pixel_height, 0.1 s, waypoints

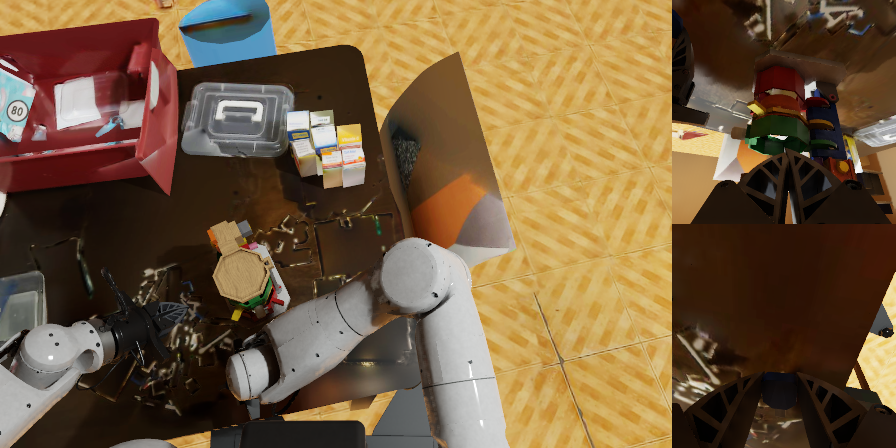R -219 1127 117, -33 94 3, 27 12 -95, 26. L -298 979 232, 54 70 46, -65 -1 76, 3. Camera 1194, -1 92 38, 100 1 0

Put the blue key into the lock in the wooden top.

R263363064515500500474 L182310215500500500501
